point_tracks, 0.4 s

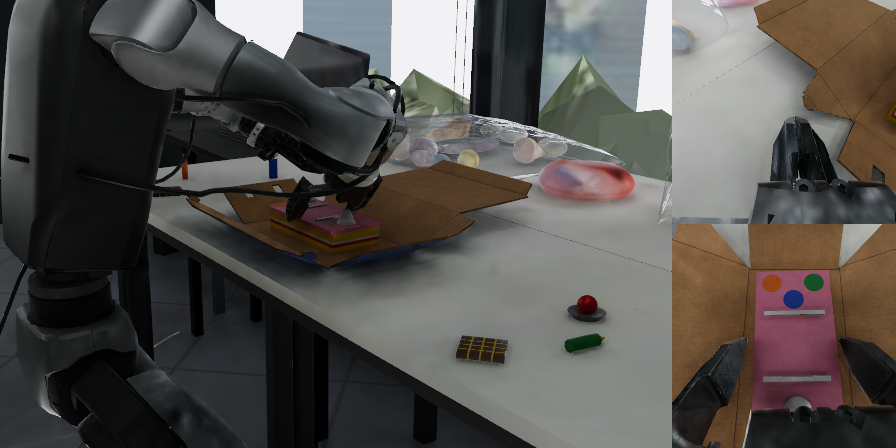R -18 -17 1119, -39 56 73, 82 -14 55, 85. L -29 -84 1323, 81 59 -1, -21 27 -94, 0. Camera 326, 0 -96 -27
0: (360.3, 153.5, 1.031)
1: (286.5, 216.6, 1.090)
2: (355.0, 205.9, 1.148)
10: (253.1, 121.8, 1.324)
11: (315.3, 169.7, 1.313)
12: (318.4, 167.0, 1.332)

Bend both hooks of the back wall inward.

0: (363.7, 131.3, 1.021)
1: (289.9, 195.2, 1.083)
2: (359.9, 185.1, 1.138)
10: (253.1, 121.7, 1.324)
11: (315.2, 169.7, 1.313)
12: (318.3, 167.0, 1.332)
